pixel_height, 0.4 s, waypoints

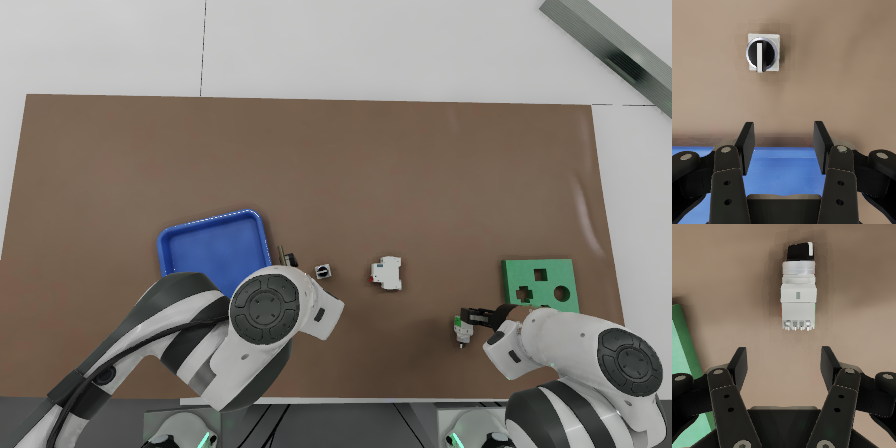R 349 684 -105, 1 100 0, -99 1 12, 62. L -66 644 -41, 0 100 -1, 26 0 -97, 50. Camera 751, 2 99 15, 100 -2 0

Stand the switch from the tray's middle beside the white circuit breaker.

R480314068500500500499 L319275106500500499501
